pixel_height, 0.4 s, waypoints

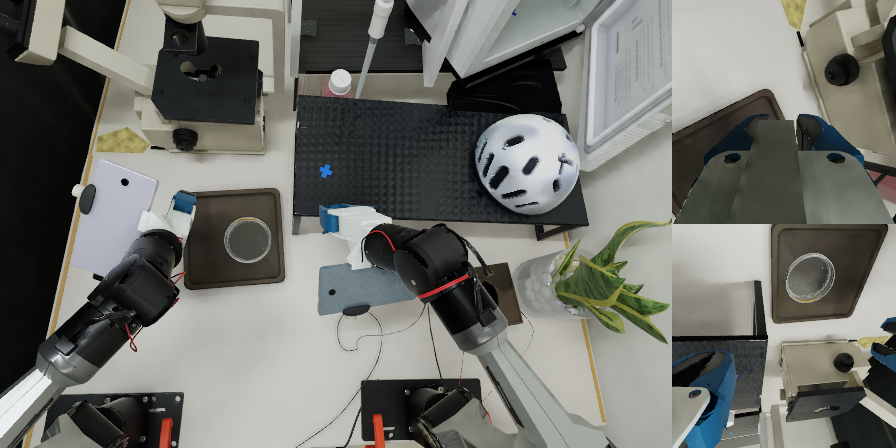R 76 672 189, -27 89 37, -96 -21 -20, 0. L -174 707 201, -16 80 58, 33 -51 80, 20. Camera 854, 12 96 25, 99 -13 0

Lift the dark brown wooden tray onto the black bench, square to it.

R330214181500500500500 L182220123498461469505
